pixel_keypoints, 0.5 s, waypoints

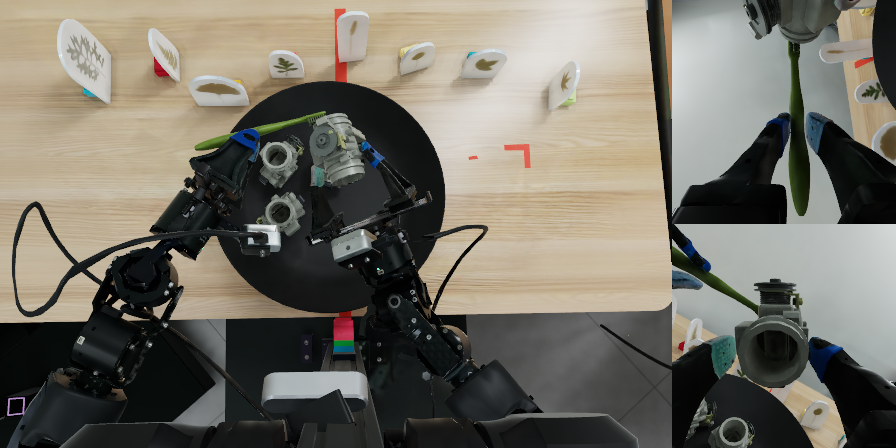R 5 -79 614, -40 -90 -15, 87 -33 -36, 59. L -99 -100 594, 53 -81 27, -14 22 96, 14. Camera 850, -1 -12 -99

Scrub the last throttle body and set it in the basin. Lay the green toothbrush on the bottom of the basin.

R543535500491411488518394512 L386483509445366494446357516
